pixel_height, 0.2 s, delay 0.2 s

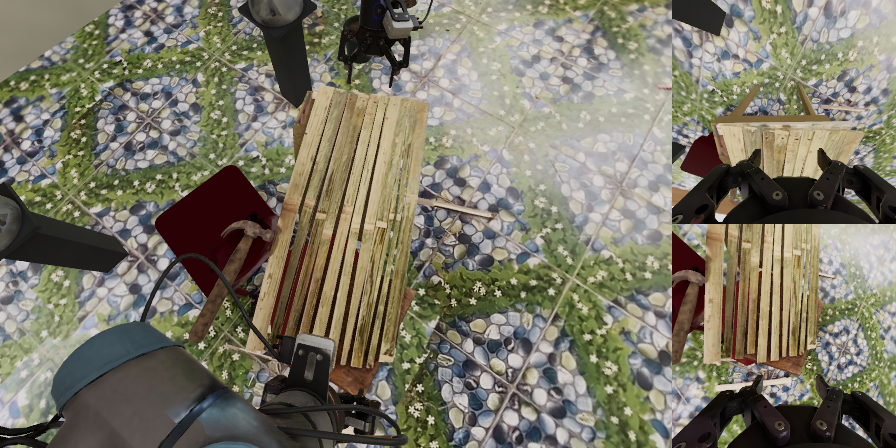R -21 483 -124, 16 99 -3, 97 -17 -19, 83. L 61 540 488, -8 88 -47, 99 0 -16, 88. Camera 600, -3 96 28, 100 3 0

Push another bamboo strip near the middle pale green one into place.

R333392126500500499505 L371075089500500500500
